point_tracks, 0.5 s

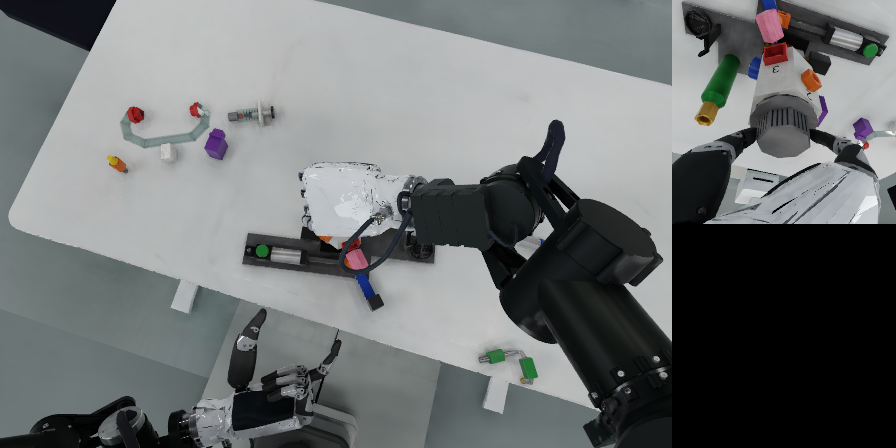R 6 -23 594, -4 -11 99, -99 14 -2, 44, tips 0 96 197, -1 169 206, -11 117 143, -31 122 144, -48 129 144. L -44 138 579, 40 -91 6, 89 40 20, 93, tips 25 75 196, 26 190 207, 31 119 145, 50 121 142, 66 128 140. Camera 760, -2 -27 -96
0: (346.1, 214.9, 0.475)
1: (365.4, 202.9, 0.595)
2: (316.1, 210.1, 0.593)
3: (0.000, 0.096, 0.197)
4: (-0.001, 0.169, 0.206)
5: (-0.011, 0.117, 0.143)
6: (-0.031, 0.122, 0.144)
7: (-0.048, 0.129, 0.144)
10: (261.9, 423.1, 0.572)
11: (341.0, 349.1, 0.590)
12: (259.6, 317.0, 0.568)
13: (0.025, 0.075, 0.196)
14: (0.026, 0.190, 0.207)
15: (0.031, 0.119, 0.145)
16: (0.050, 0.121, 0.142)
17: (0.066, 0.128, 0.140)

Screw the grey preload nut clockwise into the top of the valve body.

0: (336.0, 205.8, 0.476)
1: (348.0, 207.2, 0.595)
2: (332.5, 206.0, 0.596)
10: (262.1, 422.8, 0.573)
11: (341.9, 349.2, 0.591)
12: (258.8, 316.6, 0.568)
16: (0.049, 0.121, 0.142)
